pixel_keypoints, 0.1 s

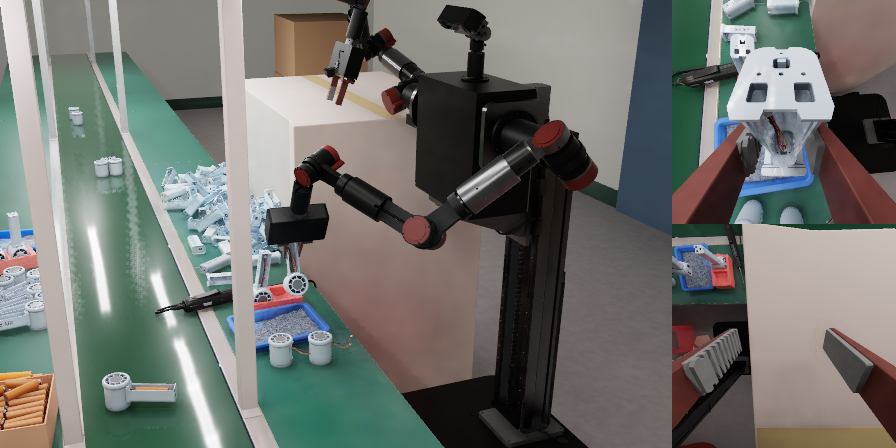R -3 -369 2238, -29 93 23, -33 -32 89, 70. L -110 69 1884, -14 60 79, 96 -10 25, 27. Camera 903, 0 -94 -34

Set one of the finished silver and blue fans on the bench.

L465488467465542461457544464
